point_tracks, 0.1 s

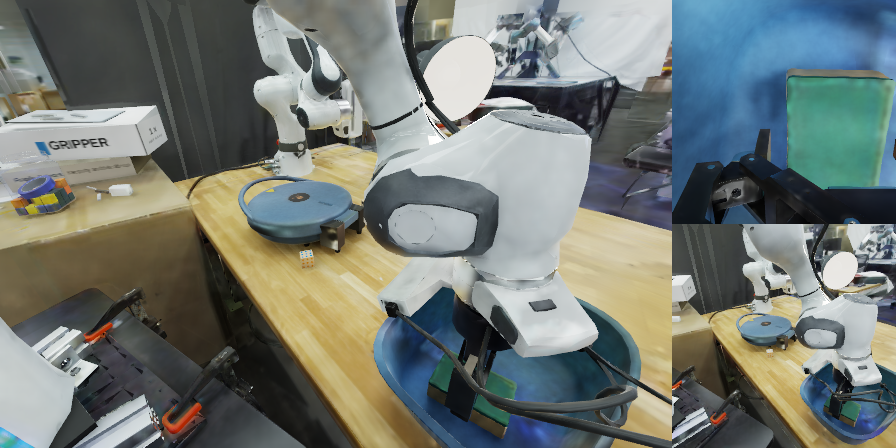R 181 218 399, 7 88 48, 62 -41 67, 88. Camera 423, -6 -87 -48
0: (486.6, 322.5, 0.341)
1: (457.1, 421.1, 0.362)
2: (482.2, 358.0, 0.435)

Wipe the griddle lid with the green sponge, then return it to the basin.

0: (486.6, 322.5, 0.341)
1: (457.7, 419.9, 0.364)
2: (481.8, 358.9, 0.434)
